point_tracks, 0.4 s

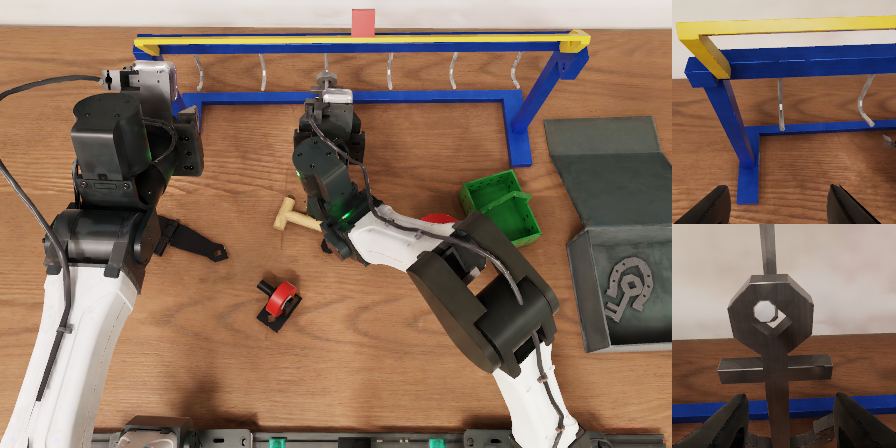R -8 -182 865, 2 -86 51, 100 3 2, 42. L -201 -136 693, 3 -64 77, 100 3 -1, 45. Camera 898, 0 -34 -94
0: (329.0, 169.2, 0.804)
1: (310.7, 105.1, 0.864)
2: (351.1, 106.5, 0.865)
10: (144.7, 169.0, 0.601)
11: (199.7, 114.6, 0.692)
12: (146.8, 113.1, 0.693)

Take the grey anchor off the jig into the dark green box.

0: (327.4, 158.2, 0.817)
1: (307.4, 97.7, 0.880)
2: (346.8, 97.4, 0.880)
10: (144.7, 168.9, 0.601)
11: (199.8, 114.6, 0.692)
12: (146.6, 113.0, 0.693)
